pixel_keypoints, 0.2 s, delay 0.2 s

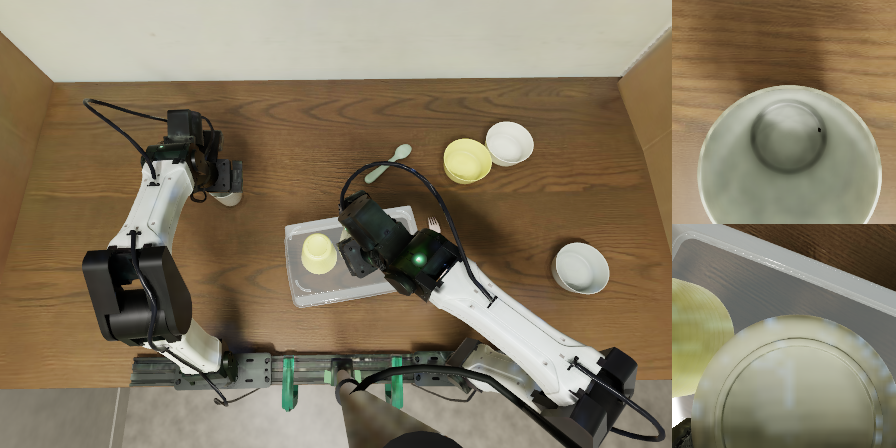R 49 33 734, -23 -8 97, 86 -48 17, 61. L -266 -98 869, -1 0 100, 100 -1 1, 92. Camera 910, 0 -32 -95

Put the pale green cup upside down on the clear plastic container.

R549551552520547551538532541 L373438558413447550364449550
